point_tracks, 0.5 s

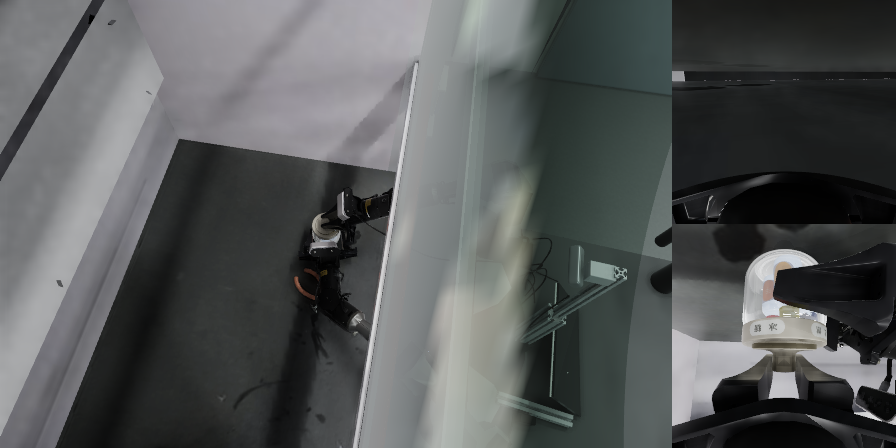R -27 -7 1325, -86 22 46, 1 91 -42, 22. L -27 26 1375, -7 -81 58, -100 6 -3, 80. Camera 1295, 0 -43 -90
0: (364.7, 211.3, 1.270)
1: (326.3, 214.8, 1.334)
2: (326.3, 228.4, 1.316)
10: (329.0, 269.1, 1.306)
11: (309.1, 234.0, 1.373)
12: (343.9, 231.9, 1.377)

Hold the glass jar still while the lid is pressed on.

0: (366.6, 213.6, 1.283)
1: (328.2, 220.3, 1.341)
2: (328.2, 226.7, 1.333)
10: (329.5, 269.0, 1.307)
11: (317.0, 233.4, 1.375)
12: (337.4, 232.3, 1.377)
